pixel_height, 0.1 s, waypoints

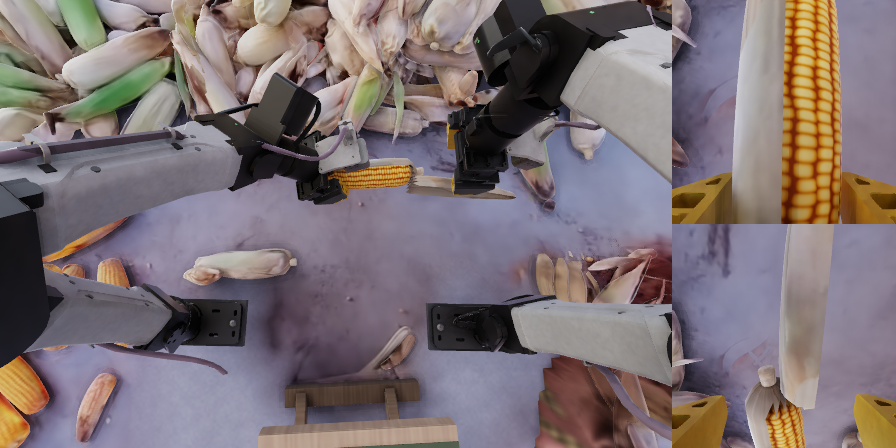R 195 457 210, -7 100 0, 0 0 -100, 65. L 2 516 212, 62 78 9, 16 -1 -99, 47. Camera 660, -1 97 23, 100 1 0

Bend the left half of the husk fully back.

R460165201499501498501 L340177143499501499456
